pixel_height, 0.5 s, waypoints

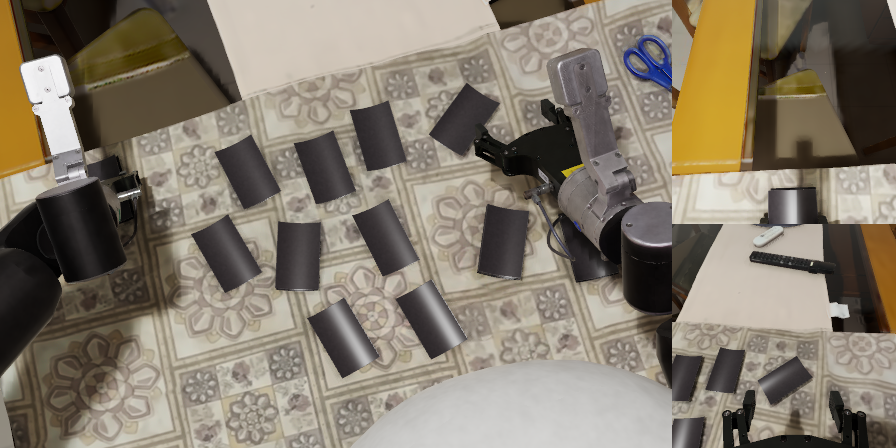R 192 944 412, -32 58 75, 93 2 37, 69. L -270 1049 379, -17 86 48, 95 0 32, 47. Camera 1080, 0 95 30, 100 0 0

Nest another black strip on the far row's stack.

L238175049500485499513
